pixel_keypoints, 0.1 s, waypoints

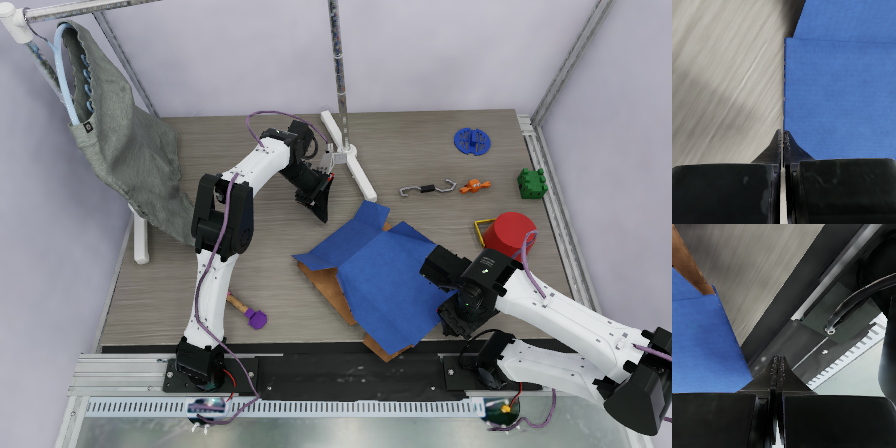R 237 220 857, 15 47 87, 55 70 -46, 0. L -28 -22 1058, 62 53 58, 55 23 -80, 0. Camera 950, -2 -51 -86

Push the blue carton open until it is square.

R620633499609648501618664498 L457446499491488497487486497
